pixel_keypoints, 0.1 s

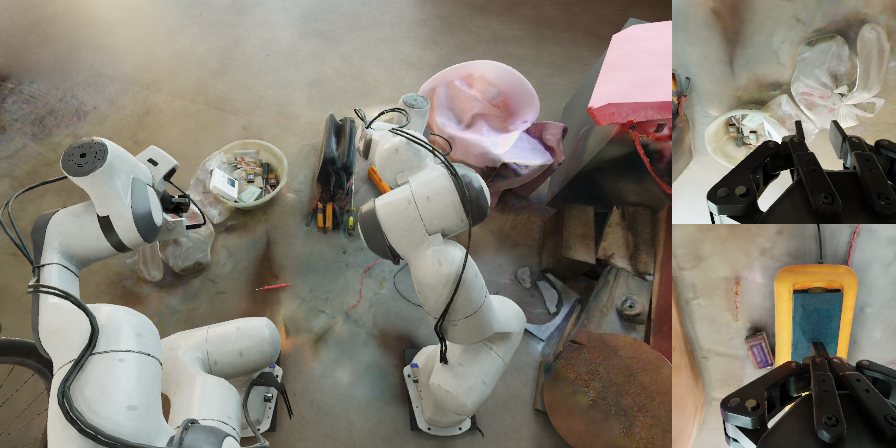R 197 -152 1260, -1 47 89, -88 41 -22, 0. L -386 -24 890, -5 22 97, -99 13 -8, 31. Camera 1117, 1 -46 -89

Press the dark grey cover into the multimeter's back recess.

R565399502562430503555436501 L315463500327487500346482500
